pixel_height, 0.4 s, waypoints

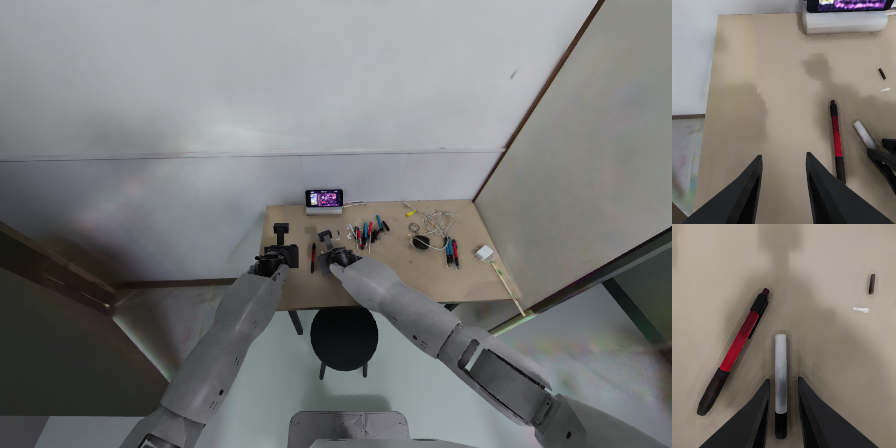R -24 823 460, -26 82 51, 90 2 43, 24. L -160 744 446, 1 74 68, 100 0 -1, 36. Base. Head 0 53. Camera 841, 0 80 60, 100 -1 0

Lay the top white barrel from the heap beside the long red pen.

R332251096504500501511 L287252097500500500501 B500500500
